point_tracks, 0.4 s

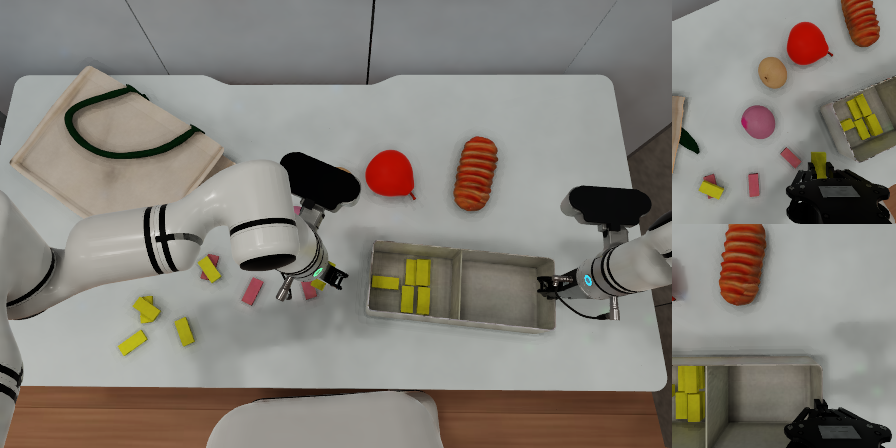R 347 112 773, 2 30 95, 99 10 -5, 2. L -20 74 726, 13 23 96, 88 42 -22, 19. Camera 841, -1 -30 -96
0: (589.1, 279.8, 0.659)
1: (545.8, 293.2, 0.774)
2: (559.7, 294.6, 0.773)
10: (307.6, 260.8, 0.610)
11: (333.8, 279.3, 0.722)
12: (311.1, 267.7, 0.730)

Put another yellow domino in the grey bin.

0: (589.1, 279.8, 0.659)
1: (546.5, 293.2, 0.774)
2: (559.2, 294.6, 0.773)
10: (353.6, 261.1, 0.621)
11: (369.6, 273.0, 0.735)
12: (357.3, 268.6, 0.739)
